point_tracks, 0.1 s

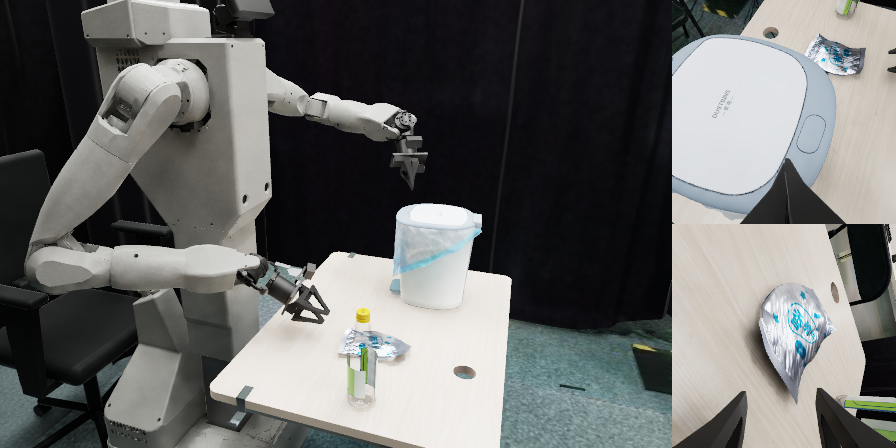R -34 226 1230, 85 53 -4, 31 -55 -78, 44. L 217 -111 1425, 5 89 -45, -100 2 -7, 0. Camera 698, 0 -94 -34
0: (281.4, 289.4, 1.236)
1: (318.5, 320.5, 1.255)
2: (325.9, 309.9, 1.206)
10: (407.1, 150.7, 1.479)
11: (408.4, 185.3, 1.424)
12: (415.2, 185.2, 1.425)

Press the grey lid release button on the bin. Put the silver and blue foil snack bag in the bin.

0: (286.6, 296.5, 1.237)
1: (323.5, 328.7, 1.251)
2: (332.4, 314.4, 1.208)
10: (402.4, 158.7, 1.462)
11: (403.4, 193.9, 1.407)
12: (410.4, 193.8, 1.409)
